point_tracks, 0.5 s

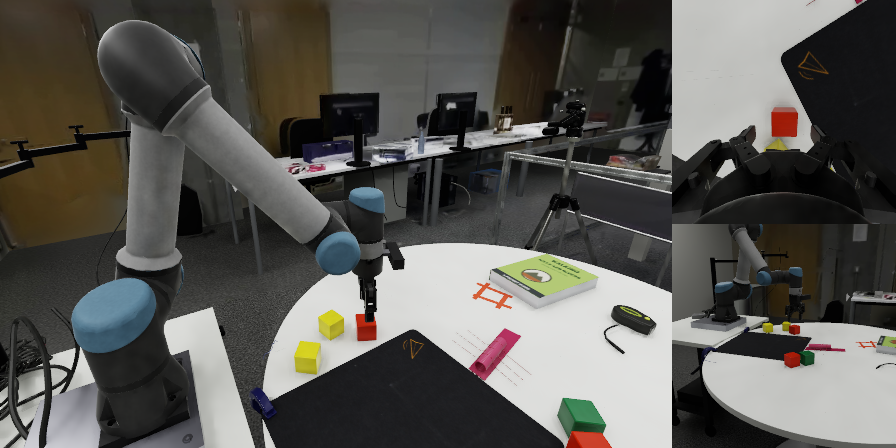R 77 209 815, 3 92 38, 6 38 -92, 85. Camera 588, -3 -93 -38
0: (366.9, 265.5, 0.769)
1: (363.7, 295.3, 0.864)
2: (369.8, 321.2, 0.767)

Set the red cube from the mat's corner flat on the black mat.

0: (365.8, 286.8, 0.792)
1: (363.4, 313.8, 0.886)
2: (368.5, 341.1, 0.788)
